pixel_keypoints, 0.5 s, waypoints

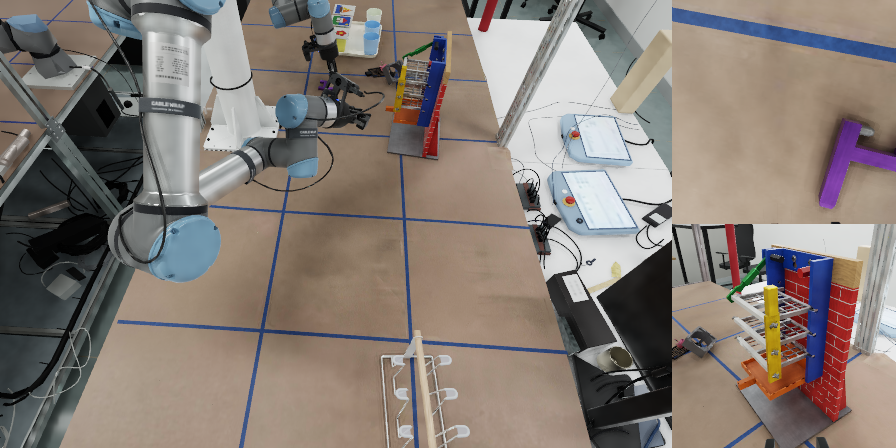R 79 -322 1079, 61 -21 77, 70 59 -40, 32. L -2 -597 1540, 20 59 78, -12 -77 62, 39. Camera 972, 1 -58 -82

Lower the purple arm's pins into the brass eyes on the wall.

R502336500519330501534344498 L490243506496279504494288510
